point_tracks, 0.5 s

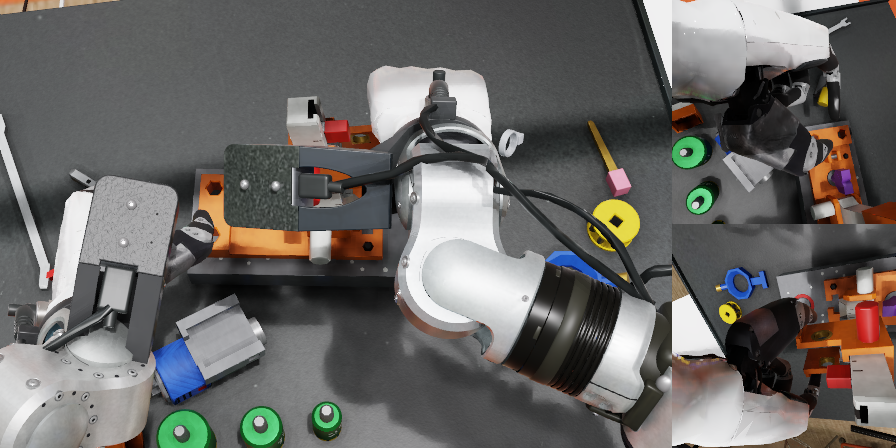R 33 -43 717, -14 37 92, 2 -92 38, 42, tips 11 77 184, 0 134 184, -11 82 116, -28 85 117, -46 87 119. L -107 -12 692, 56 -30 77, 81 39 -44, 25, tips 6 -84 183, -4 -125 180, -16 -83 118, -33 -83 117, -51 -87 118. Camera 769, 0 -39 -92
0: (414.9, 83.9, 0.607)
1: (379.9, 203.7, 0.705)
2: (380.0, 128.7, 0.728)
3: (0.011, 0.077, 0.184)
4: (0.000, 0.134, 0.184)
5: (-0.011, 0.082, 0.116)
6: (-0.028, 0.085, 0.117)
7: (-0.046, 0.087, 0.119)
10: (56.0, 263.2, 0.599)
11: (210.4, 220.1, 0.682)
12: (164.1, 196.2, 0.701)
13: (0.006, -0.084, 0.183)
14: (-0.004, -0.125, 0.180)
15: (-0.016, -0.083, 0.118)
16: (-0.033, -0.083, 0.117)
17: (-0.051, -0.087, 0.118)

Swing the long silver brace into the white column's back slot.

0: (417.1, 78.6, 0.603)
1: (380.1, 203.8, 0.700)
2: (380.3, 121.2, 0.726)
4: (0.000, 0.133, 0.184)
10: (26.7, 295.4, 0.611)
11: (157.3, 254.6, 0.713)
12: (106.7, 218.0, 0.720)
13: (0.006, -0.085, 0.182)
